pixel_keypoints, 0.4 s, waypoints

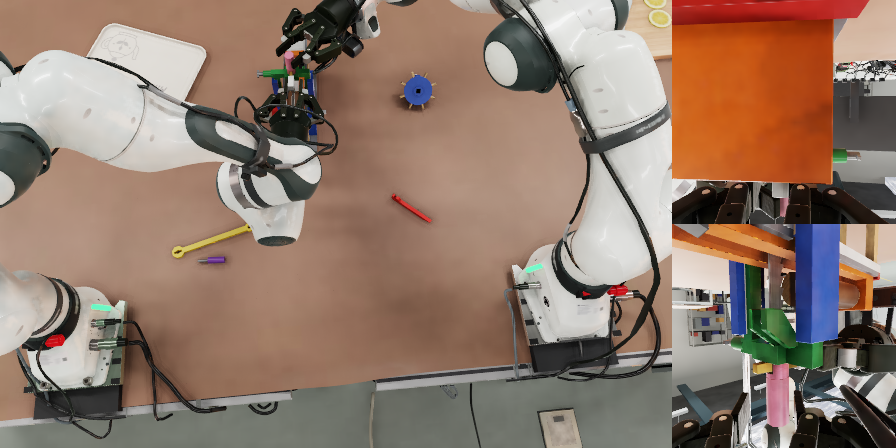R -98 -342 999, -68 70 -21, 73 65 -22, 41. L -87 -287 1020, 4 -90 43, -100 -4 1, 26. Camera 1088, -1 -33 -94

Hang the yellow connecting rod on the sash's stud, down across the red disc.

R494200501445242498464264499 L452364499445293498465293499
